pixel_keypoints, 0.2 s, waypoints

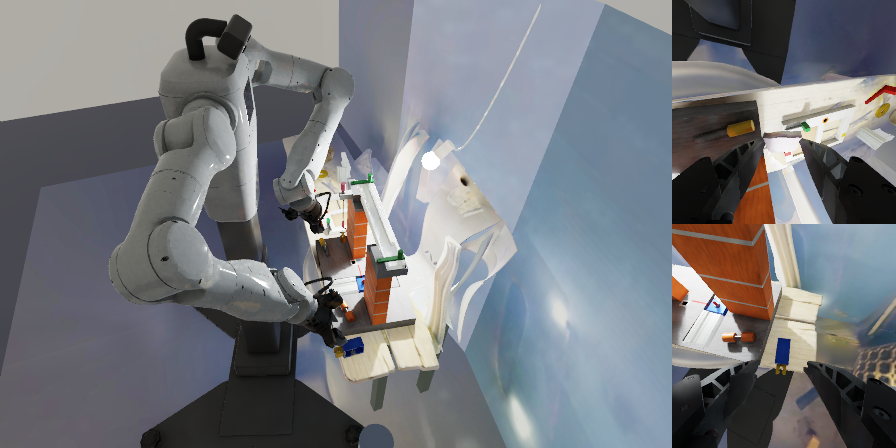R 3 270 1065, 51 47 72, 38 63 -68, 60. L -50 -1 1414, 27 41 87, -19 -87 46, 43. Camera 1058, 0 -73 -69

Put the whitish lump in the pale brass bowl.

R475636500494638502508679497 L475456534484474526484483542
